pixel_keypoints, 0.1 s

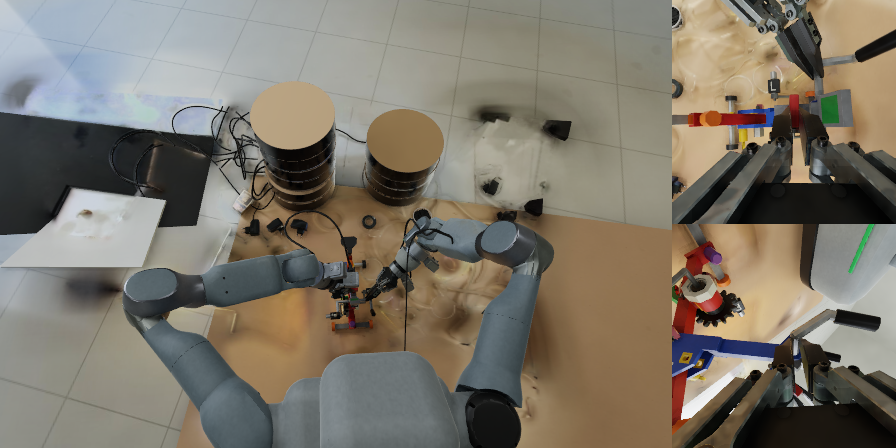R 103 240 1237, -66 71 26, 5 39 -92, 9. L 54 210 1224, 49 32 81, 3 92 -39, 7. Camera 1517, 0 -40 -92

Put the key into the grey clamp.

R557573500531608496532613504 L497589500517602502516594499
